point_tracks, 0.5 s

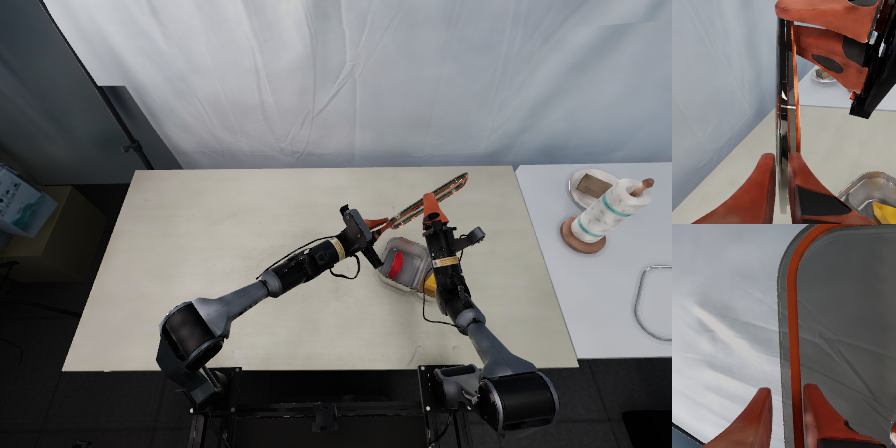R 214 -54 795, -18 -97 18, 26 13 96, 19. L 117 1 834, 83 -39 39, 50 84 -22, 7. Camera 1020, -1 -50 -86
0: (442.4, 251.7, 0.773)
1: (429.9, 198.4, 0.776)
2: (429.9, 201.8, 0.813)
10: (343.6, 245.2, 0.787)
11: (387.9, 229.1, 0.831)
12: (381.8, 219.5, 0.837)

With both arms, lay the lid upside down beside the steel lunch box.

0: (442.9, 249.3, 0.771)
1: (429.6, 197.1, 0.786)
2: (429.8, 199.0, 0.805)
10: (345.2, 246.2, 0.787)
11: (389.2, 228.5, 0.829)
12: (384.7, 221.5, 0.834)
